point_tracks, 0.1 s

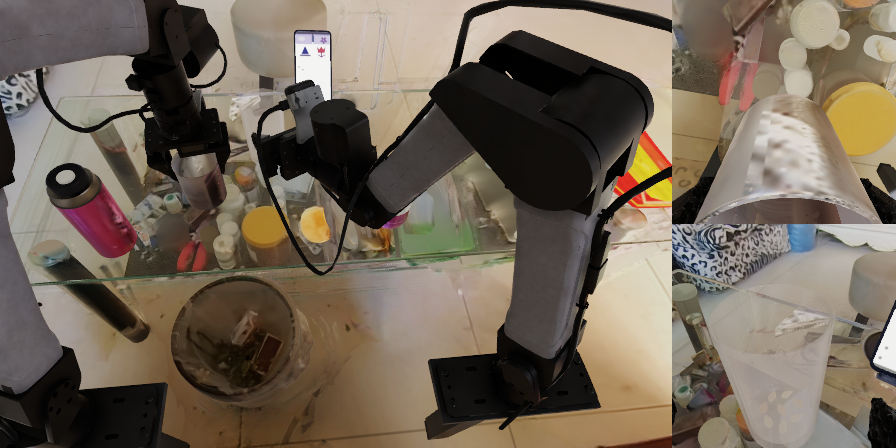R -89 -153 661, -59 -50 63, 80 -43 41, 94. L -219 -86 641, -2 56 83, 97 -20 16, 70. Camera 572, 3 -56 -83
0: (323.4, 159.8, 0.584)
1: (251.0, 142.7, 0.637)
2: (310.5, 119.6, 0.684)
10: (175.8, 110.0, 0.542)
11: (227.2, 165.0, 0.649)
12: (169.6, 175.0, 0.634)

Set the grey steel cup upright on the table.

0: (321.4, 168.2, 0.591)
1: (251.1, 144.6, 0.642)
2: (311.5, 118.5, 0.680)
10: (175.8, 110.0, 0.542)
11: (214.3, 167.3, 0.645)
12: (183.0, 172.7, 0.637)
